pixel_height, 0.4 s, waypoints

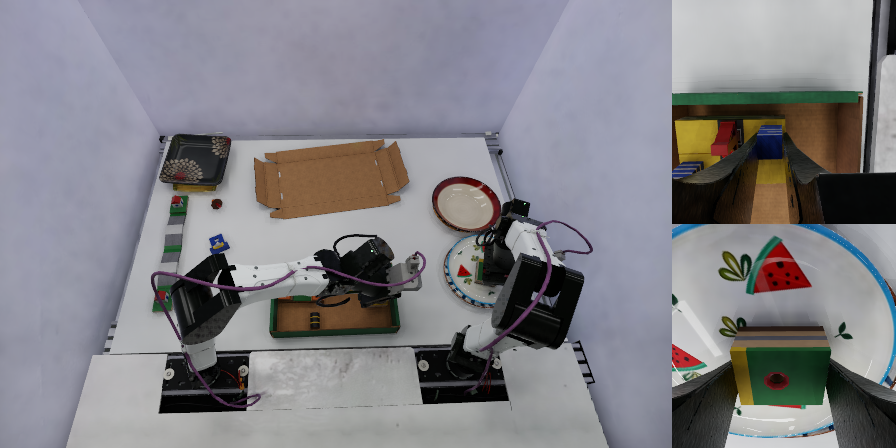R 416 913 397, 32 95 -3, -26 6 -96, 62. L 122 878 316, 67 74 4, 4 2 -100, 18. Camera 953, 0 86 51, 100 -1 0

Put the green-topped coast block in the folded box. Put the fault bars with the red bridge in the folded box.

R490272040500500500459 L383299051498499501482
